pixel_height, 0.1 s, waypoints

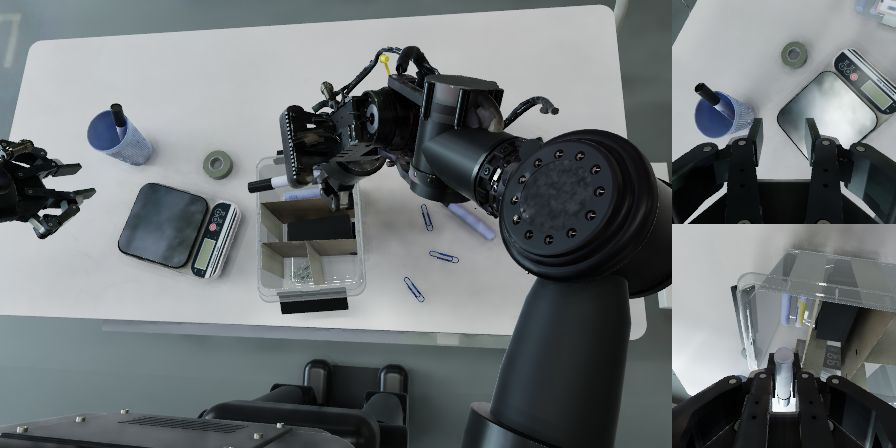R -135 676 256, -46 88 13, 11 21 -97, 16. L -477 614 241, 27 87 42, 49 25 -84, 38. Camera 851, -16 95 25, 99 16 0

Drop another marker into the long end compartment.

R325176163499500500484 L076180236502499501501
